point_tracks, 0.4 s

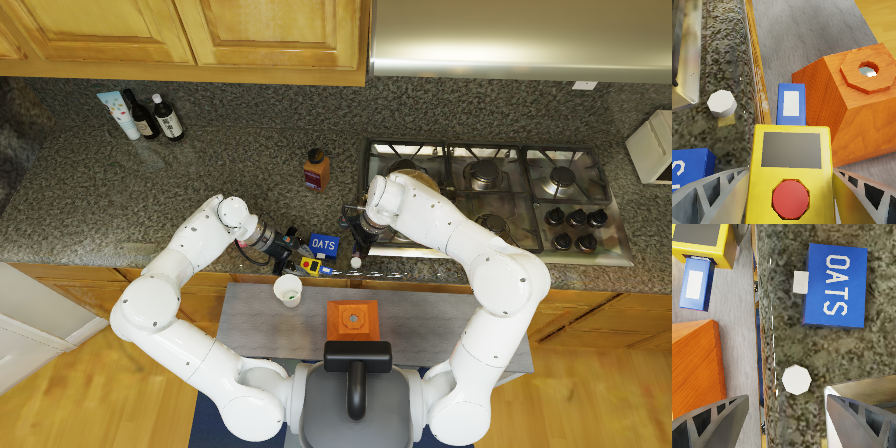R 56 62 1135, -25 44 86, 11 -87 48, 42. L -75 126 1154, 67 48 56, -26 86 -43, 44. Camera 1172, -1 -51 -86
0: (368.5, 227.4, 1.032)
1: (354.5, 254.9, 1.120)
2: (356.2, 235.8, 1.150)
10: (280.3, 248.2, 1.088)
11: (307.7, 276.3, 1.141)
12: (313.9, 256.7, 1.168)

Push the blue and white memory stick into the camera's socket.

0: (387.7, 231.2, 1.033)
1: (371.8, 258.1, 1.122)
2: (374.0, 239.2, 1.151)
10: (291.1, 254.3, 1.083)
11: (317.9, 278.1, 1.144)
12: (320.6, 272.1, 1.153)
